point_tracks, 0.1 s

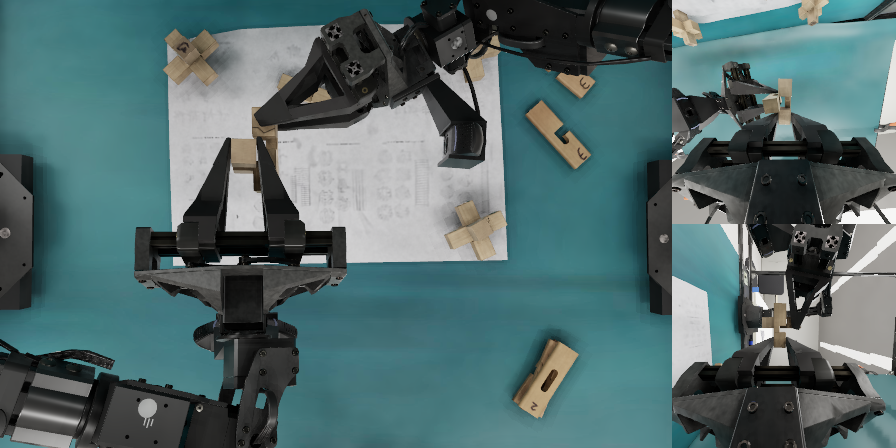R -54 -89 468, -87 50 -1, -1 -3 -100, 19. L -73 -51 438, -4 -96 27, -99 0 -13, 18. Camera 698, 0 -2 -100
0: (395.7, 49.0, 0.469)
1: (275.1, 123.9, 0.488)
2: (269.6, 113.8, 0.449)
10: (242.8, 312.4, 0.405)
11: (219.2, 159.4, 0.436)
12: (268.6, 160.1, 0.441)

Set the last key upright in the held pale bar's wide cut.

0: (395.8, 49.2, 0.470)
1: (273.8, 121.5, 0.478)
2: (271.0, 116.3, 0.458)
10: (241.6, 312.7, 0.410)
11: (232.2, 161.5, 0.442)
12: (257.5, 161.9, 0.444)
